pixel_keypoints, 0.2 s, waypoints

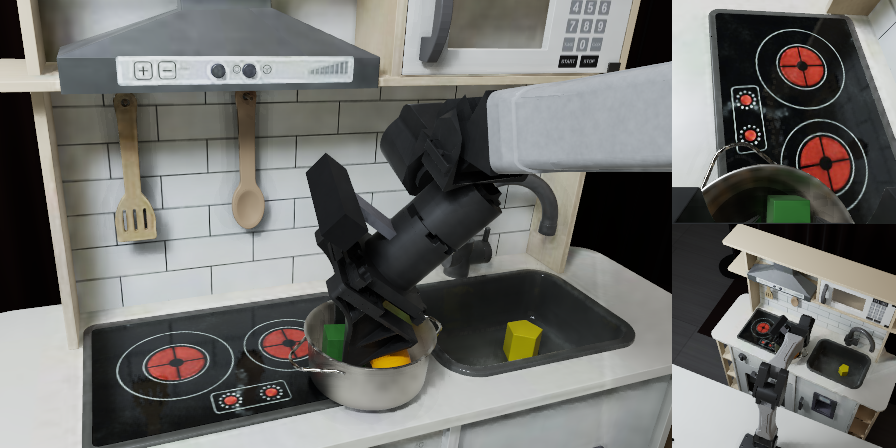R 14 115 576, -70 64 32, -17 -58 80, 41. Camera 417, 5 -92 -39

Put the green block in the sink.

R613558493524713494513637500
